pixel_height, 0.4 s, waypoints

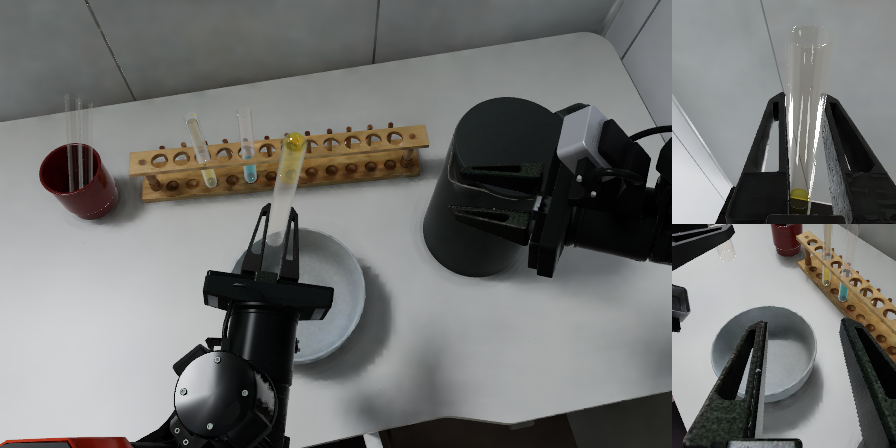R 117 452 251, -90 27 35, 37 5 93, 35. L -53 477 239, 9 -4 100, -98 -18 8, 17. Camera 756, 0 90 44, 100 0 0

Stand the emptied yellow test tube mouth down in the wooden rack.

R333190339508466512501 L278218279500500500486
